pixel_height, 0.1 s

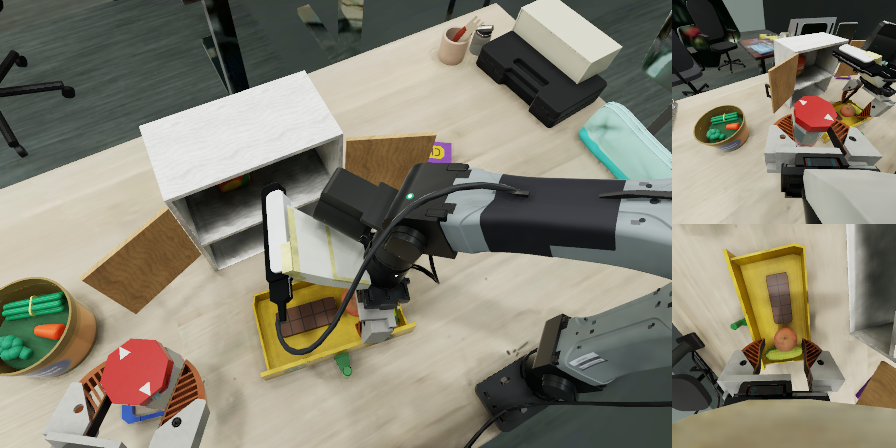R 38 601 190, -19 98 -7, -14 4 99, 77. L -204 494 65, 11 32 94, 99 0 -12, 63. Camera 659, 0 89 46, 100 0 0

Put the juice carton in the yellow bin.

R346271105513514510501 L155374165500500500485
